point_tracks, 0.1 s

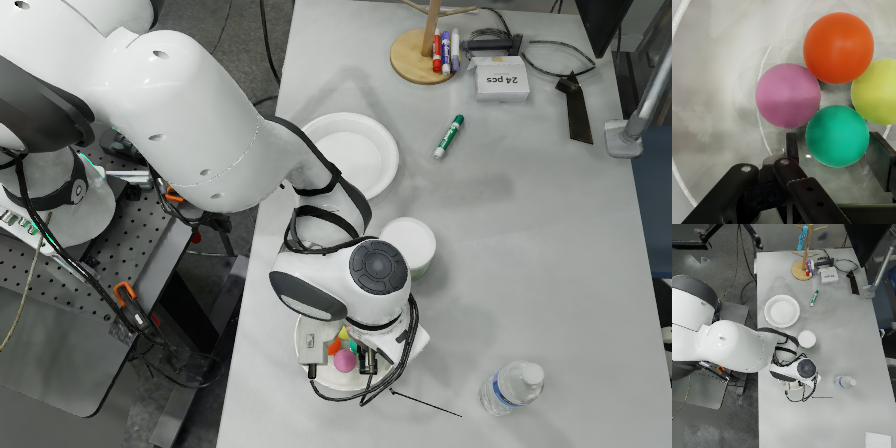R 52 207 958, 0 45 89, 3 -89 45, 49. Camera 985, 0 -45 -89
0: (369.5, 323.7, 0.851)
1: (366.0, 364.5, 0.942)
2: (366.1, 324.7, 0.974)

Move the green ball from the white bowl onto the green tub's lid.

0: (368.5, 323.1, 0.849)
1: (364.5, 364.0, 0.941)
2: (365.0, 323.9, 0.972)
